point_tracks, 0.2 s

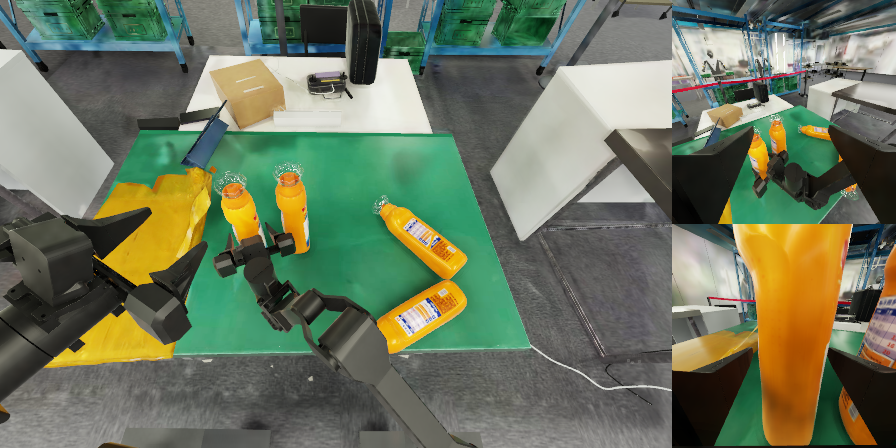R -216 20 752, -40 -74 54, 92 -31 25, 86. L -194 10 350, 48 -60 64, 87 44 -24, 86. Camera 762, 3 -57 -82
0: (261.9, 271.9, 0.687)
1: (228.0, 238.9, 0.739)
2: (269.9, 225.6, 0.766)
10: (58.6, 314.3, 0.273)
11: (204.0, 253.9, 0.337)
12: (137.1, 213.2, 0.363)

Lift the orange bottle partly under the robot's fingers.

0: (261.9, 272.0, 0.687)
1: (228.0, 239.1, 0.739)
2: (269.9, 225.8, 0.766)
10: (58.8, 314.3, 0.273)
11: (204.1, 253.9, 0.337)
12: (137.2, 213.2, 0.363)
